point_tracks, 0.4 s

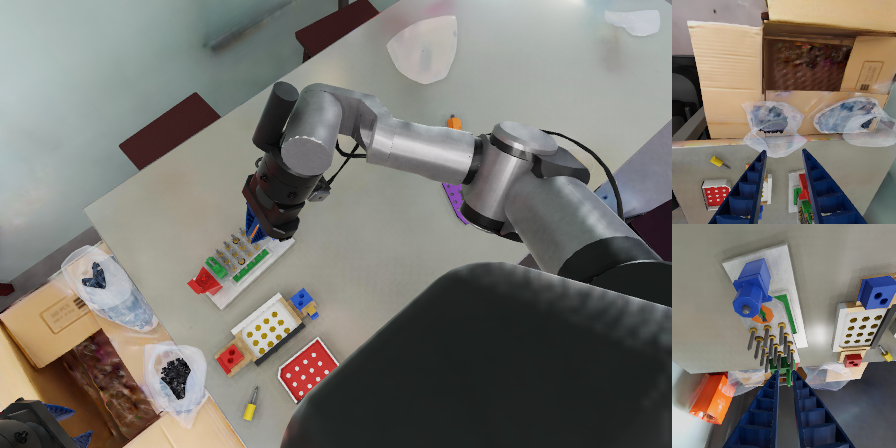R -149 21 782, -43 53 73, 53 80 -27, 12. L -373 289 634, -6 22 97, -71 -70 12, 35. Camera 886, 0 -36 -93
0: (273.9, 196.9, 0.694)
1: (247.8, 228.3, 0.786)
2: (256.4, 243.1, 0.777)
10: (25.6, 446.8, 0.517)
11: (65.8, 410.1, 0.637)
12: (90.0, 438.6, 0.631)

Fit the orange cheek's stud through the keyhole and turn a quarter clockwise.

0: (324.4, 190.2, 0.716)
1: (295.2, 208.3, 0.820)
2: (306.3, 221.7, 0.820)
10: (25.6, 446.8, 0.517)
11: (65.9, 410.3, 0.637)
12: (89.8, 438.5, 0.631)
